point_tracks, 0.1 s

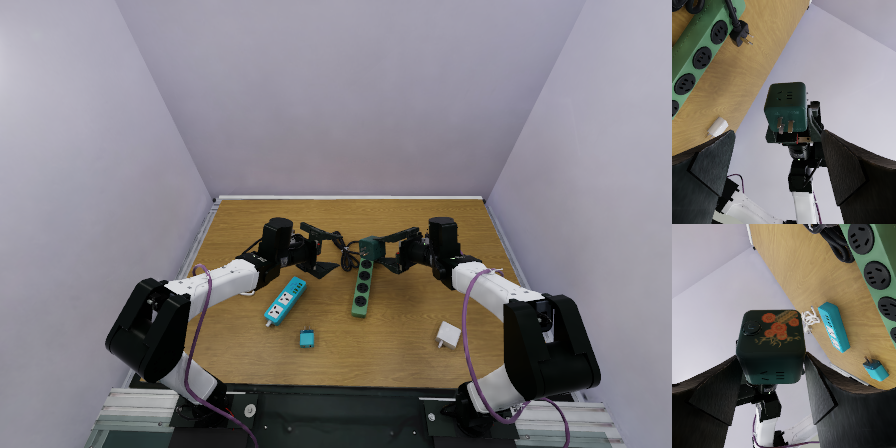R 126 70 810, -63 -13 77, 9 97 23, 57. L -2 75 805, 73 -12 68, 11 -95 -28, 82. Camera 828, -3 -67 -74
0: (415.8, 257.8, 0.718)
1: (379.5, 235.6, 0.801)
2: (380.9, 261.4, 0.819)
10: (301.0, 259.0, 0.723)
11: (337.4, 233.5, 0.790)
12: (333.3, 267.1, 0.819)

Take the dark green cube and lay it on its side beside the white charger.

0: (429.6, 262.7, 0.704)
1: (390.2, 248.4, 0.795)
2: (394.7, 270.1, 0.804)
10: (295.3, 262.4, 0.718)
11: (335.9, 245.3, 0.790)
12: (324.8, 278.1, 0.811)
